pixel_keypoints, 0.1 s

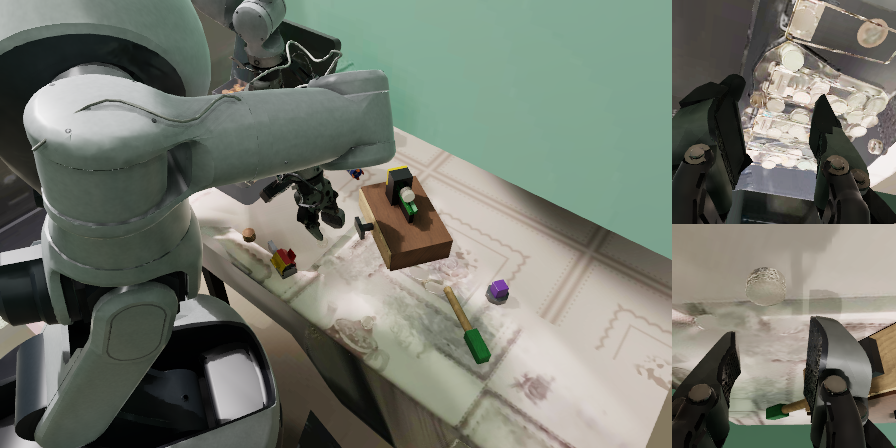R -21 14 1067, 24 78 58, 65 -57 50, 39. L -148 -244 1190, 0 67 74, -32 70 -64, 36. Camera 844, 0 -67 -74

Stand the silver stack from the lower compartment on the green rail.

R469440508476526502495499507 L431274500430354498442332502
